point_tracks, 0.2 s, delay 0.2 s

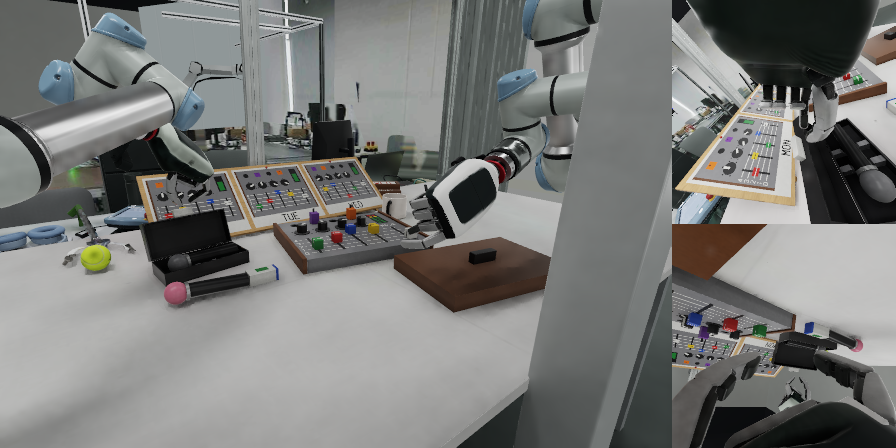R 155 25 769, -75 37 55, -41 40 -82, 47, tips 29 100 208, 30 161 208, 11 102 144, -14 105 142, -31 108 141. L -389 -55 933, -28 82 50, 62 -24 75, 19, tips -29 100 210, -31 134 209, -14 98 148, 10 103 143, 26 109 141. Camera 398, 0 -95 -31
0: (461.8, 214.1, 0.703)
1: (412.5, 229.1, 0.797)
2: (404.9, 242.5, 0.741)
3: (0.029, 0.100, 0.208)
4: (0.030, 0.161, 0.208)
5: (0.011, 0.102, 0.144)
6: (-0.014, 0.105, 0.142)
7: (-0.031, 0.108, 0.141)
10: (189.4, 160.8, 0.873)
11: (192.9, 201.4, 0.948)
12: (179.0, 204.4, 0.919)
13: (-0.029, 0.100, 0.210)
14: (-0.031, 0.134, 0.209)
15: (-0.014, 0.098, 0.148)
16: (0.010, 0.103, 0.143)
17: (0.026, 0.109, 0.141)

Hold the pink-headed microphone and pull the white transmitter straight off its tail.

0: (459.2, 211.4, 0.701)
1: (418.2, 237.4, 0.798)
2: (408.7, 250.4, 0.737)
4: (0.030, 0.160, 0.208)
10: (189.4, 160.8, 0.873)
11: (192.6, 201.5, 0.947)
12: (179.2, 204.4, 0.919)
14: (-0.031, 0.135, 0.210)
